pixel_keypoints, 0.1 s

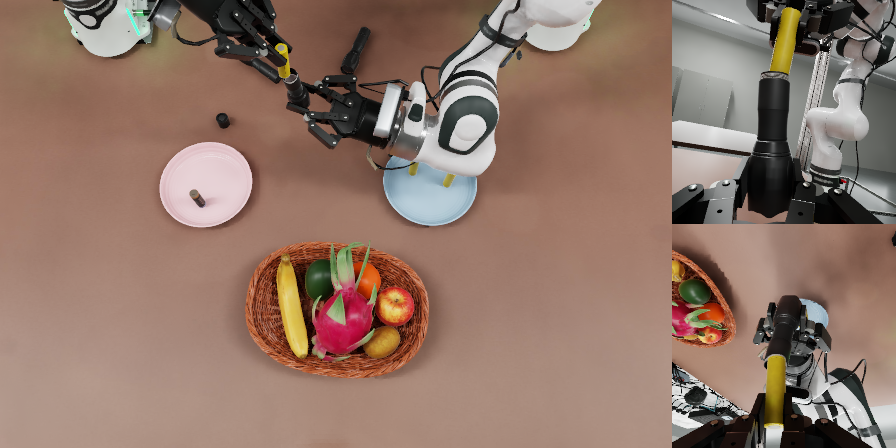R -85 -256 776, 66 43 62, 31 -90 30, 18. L -67 -221 902, -94 -30 -13, 29 -95 13, 37. Camera 1050, -2 -33 -94

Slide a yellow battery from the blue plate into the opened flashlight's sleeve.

R386168509447257510451241503 L526343499463301496460317501
